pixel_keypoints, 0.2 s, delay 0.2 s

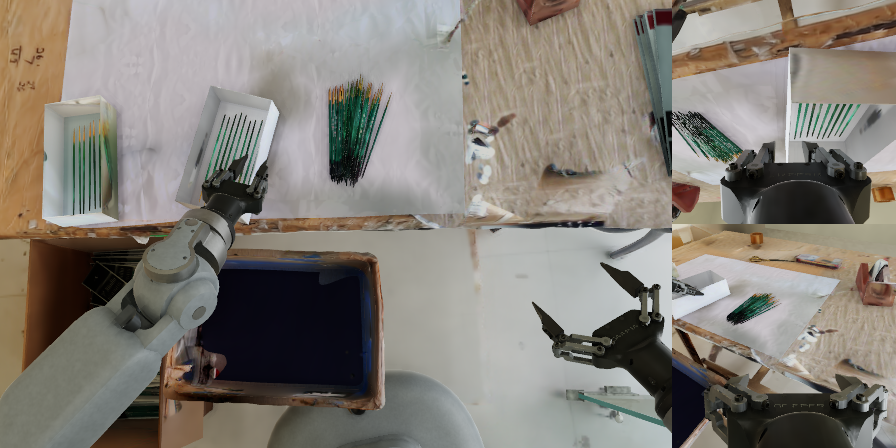R 300 76 676, -36 -57 74, 87 -49 5, 102. L -131 -101 848, 22 -60 77, -97 -22 10, 33. Camera 858, -6 -19 -98

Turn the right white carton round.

L392471500414406498426410502
